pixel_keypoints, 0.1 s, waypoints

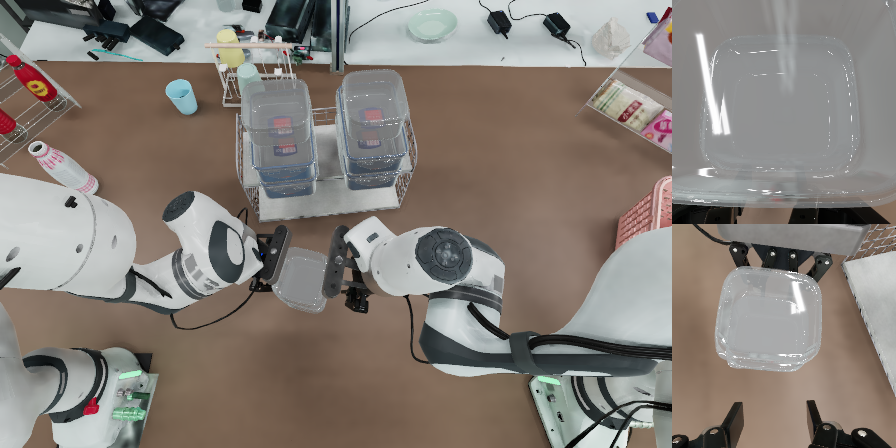R 28 115 759, -31 21 93, 15 -95 27, 57. L -132 128 894, 40 46 79, -24 89 -40, 41. Camera 909, 0 -40 -91

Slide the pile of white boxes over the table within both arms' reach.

R536574500511606501516556499 L413546501438589503444560499
